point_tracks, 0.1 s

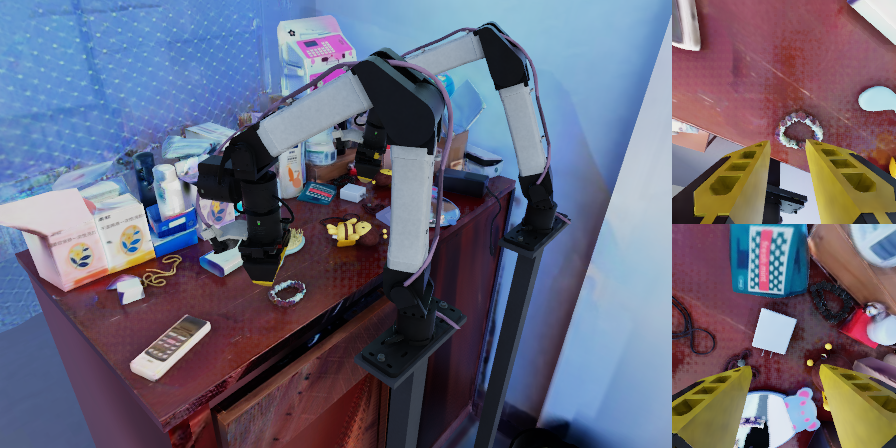R 77 -134 1215, -17 78 60, 18 -58 80, 70. L -117 88 852, 2 86 50, 14 -50 85, 35. Camera 564, 0 -87 -50
0: (377.1, 128.3, 1.142)
1: (364.2, 180.0, 1.179)
2: (368.8, 162.5, 1.250)
10: (263.3, 214.7, 0.792)
11: (274.1, 264.9, 0.876)
12: (266.0, 283.3, 0.829)

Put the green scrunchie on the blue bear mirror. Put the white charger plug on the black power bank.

0: (376.3, 126.4, 1.128)
1: (354.0, 175.1, 1.167)
2: (366.8, 161.6, 1.234)
10: (262.5, 214.9, 0.787)
11: (272.4, 265.7, 0.871)
12: (264.1, 284.0, 0.824)
